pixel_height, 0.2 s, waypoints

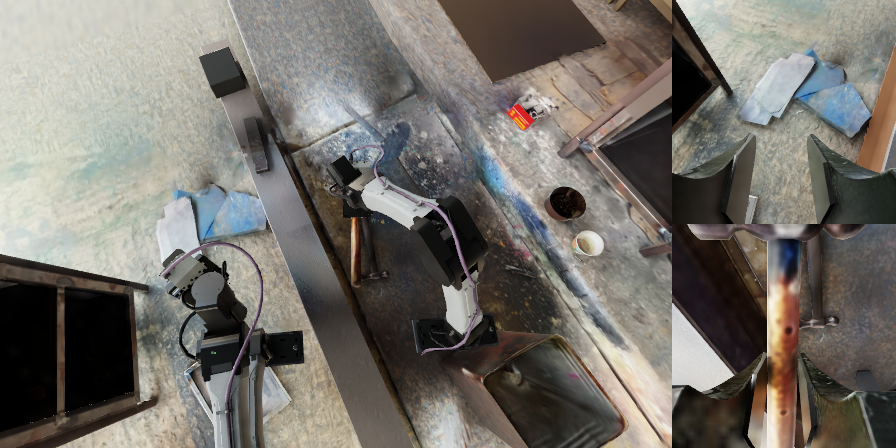R 46 895 321, 0 96 28, 100 0 0, 24. L -338 723 120, -75 31 59, 63 5 77, 43. Camera 1271, -1 95 31, 100 1 0

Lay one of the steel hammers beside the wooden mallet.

R349214405502507500476 L202273550494507498501
